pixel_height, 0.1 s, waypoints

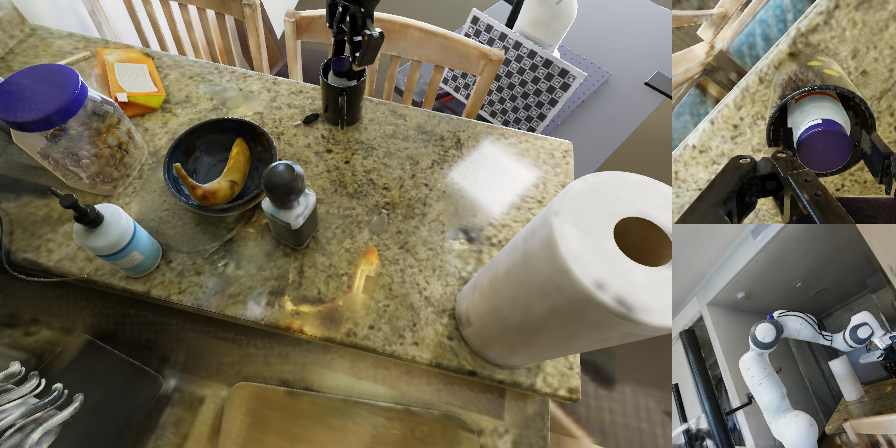R 15 433 524, -13 99 -6, 45 0 -89, 53. Camera 545, 0 89 45, 100 0 0

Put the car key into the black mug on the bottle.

R341050143500500500499
